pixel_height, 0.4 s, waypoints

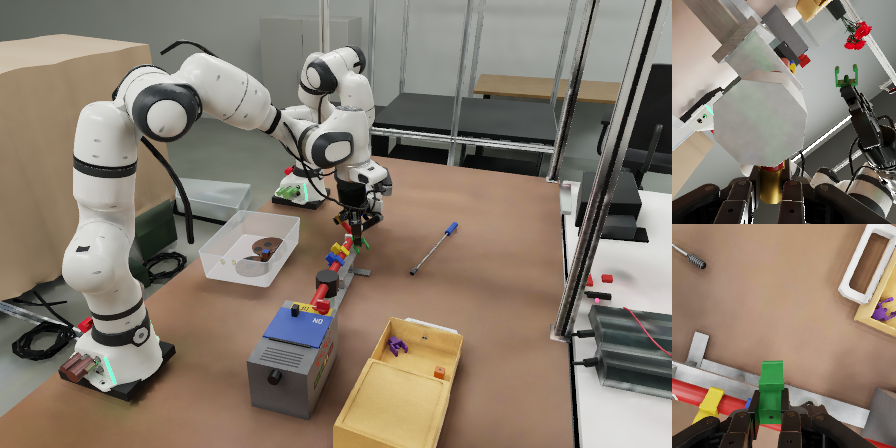R 58 660 1154, 11 99 0, 3 0 -100, 22. L 12 717 1380, -40 -13 -91, 73 -65 -23, 21. Camera 890, 0 47 88, 100 0 0

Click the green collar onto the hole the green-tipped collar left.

R332219216497534484478 L340219173500500500479
